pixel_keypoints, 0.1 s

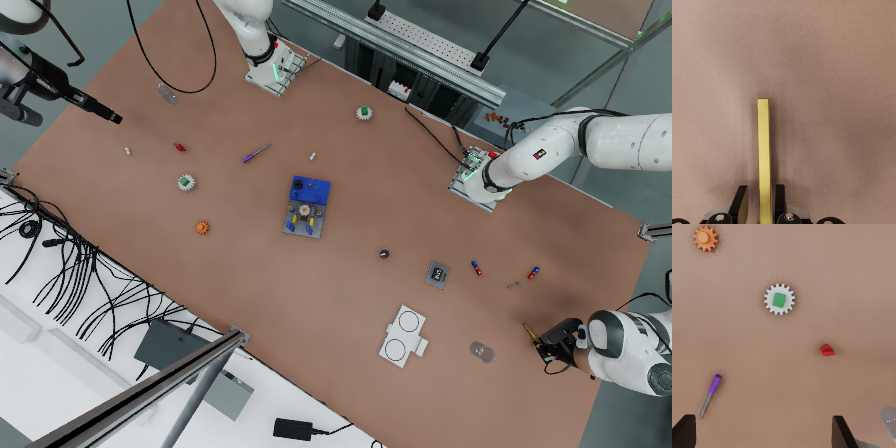R -596 -287 642, 7 10 99, -88 -46 11, 89. L 729 424 878, 2 22 97, 87 -49 9, 22. Camera 971, -1 -19 -98

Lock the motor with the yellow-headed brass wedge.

R217291500 L731689508706671507697680507
